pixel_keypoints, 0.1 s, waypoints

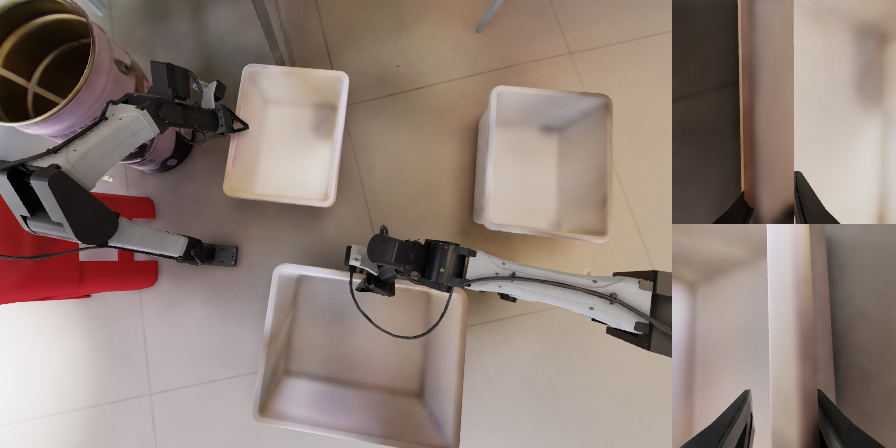R 64 151 565, -56 49 67, 14 -74 65, 35. L -282 -293 655, 54 -21 81, 83 2 -55, 16. Camera 715, -4 -11 -99

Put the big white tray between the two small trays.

R558562500524599505525575496 L366345505410356511406358498
